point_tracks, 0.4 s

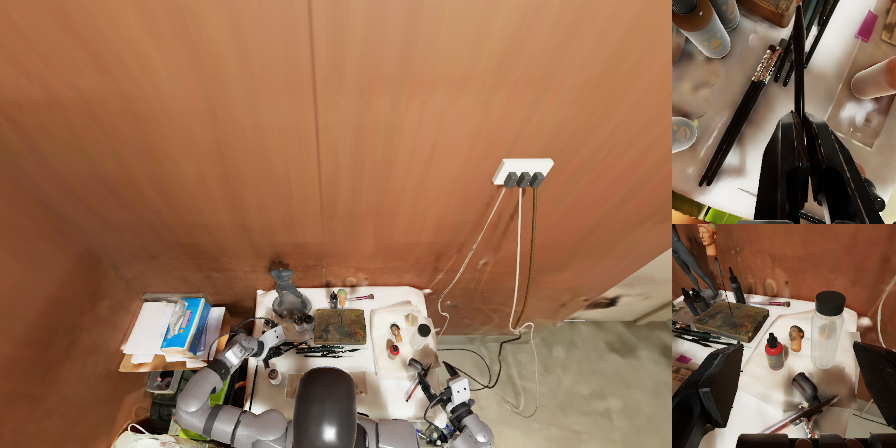R 275 415 831, -36 -52 77, 93 -24 28, 80. L -178 419 961, 55 41 73, 43 61 -66, 5. Camera 1087, 0 -65 -76
0: (462.5, 413.7, 0.738)
1: (418.0, 377.2, 0.817)
2: (447.6, 363.9, 0.845)
10: (254.1, 348.2, 0.873)
11: (282.7, 355.2, 0.953)
12: (280.4, 348.5, 0.969)

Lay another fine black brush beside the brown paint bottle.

10: (245.8, 354.4, 0.860)
11: (274.8, 357.1, 0.948)
12: (272.2, 352.0, 0.960)
